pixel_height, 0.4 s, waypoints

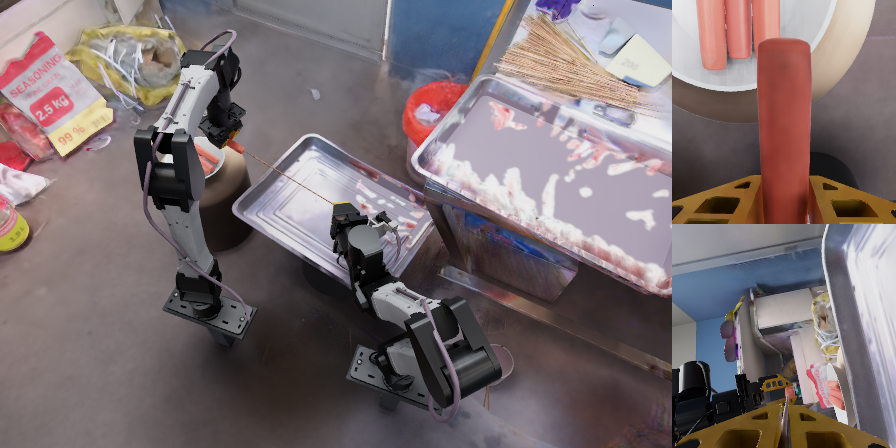R 2 808 587, -29 10 95, -13 98 -14, 1. L -275 800 786, -12 98 14, 59 -5 80, 17. Camera 1208, 0 83 56, 100 0 0

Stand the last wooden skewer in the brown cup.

R339207400500500500499 L198146369497504500495
